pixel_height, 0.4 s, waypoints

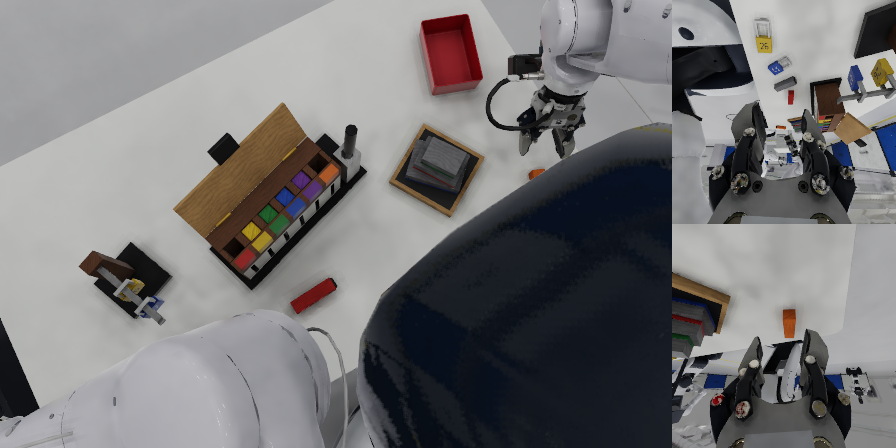R 331 950 309, 1 92 -39, 100 2 6, 50. L -229 823 -78, 31 93 21, -54 0 84, 46. Camera 1023, 0 98 19, 100 0 0

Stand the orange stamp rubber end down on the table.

R546149067501492498501 L159404200500500500499
